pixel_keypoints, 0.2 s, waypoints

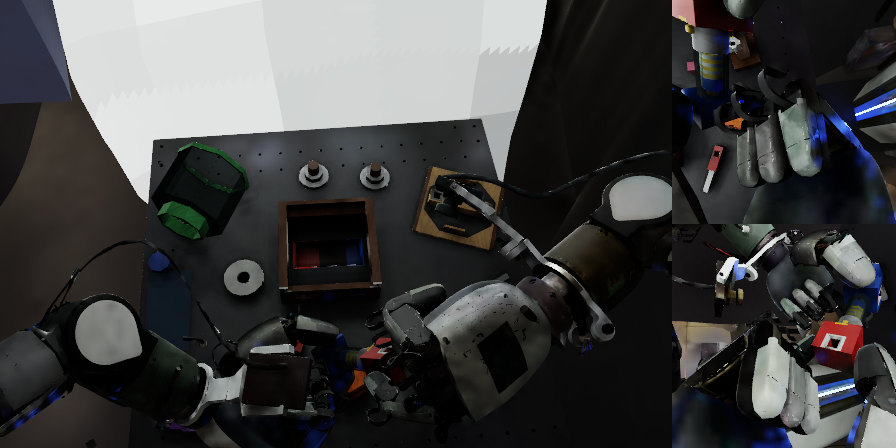R 52 128 531, -32 66 68, 62 -41 68, 33, tips 40 98 66, 43 40 73, 23 74 2, 36 73 -13, 47 71 -29. L -2 133 583, 60 -41 68, 35 91 23, 32, tips 35 -100 77, 32 -40 80, 25 -73 17, 41 -70 5, 56 -67 -8. Camera 690, 0 -50 -86

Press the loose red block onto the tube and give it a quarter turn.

R608595512544716532557698490t500501500i500500500 L415813501503710494495686507t500500500i500500500
